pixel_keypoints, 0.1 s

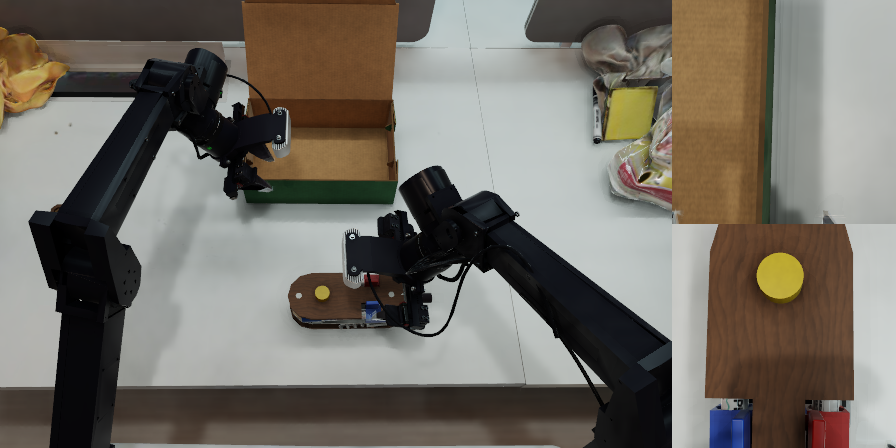R 54 91 794, -49 43 76, -4 -88 47, 87. L -113 -84 887, 53 38 75, 1 89 -46, 45. Camera 848, 1 -46 -89

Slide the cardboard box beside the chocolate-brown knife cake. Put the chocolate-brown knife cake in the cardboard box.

R578544499535646503532539504 L378366491432444490434398487
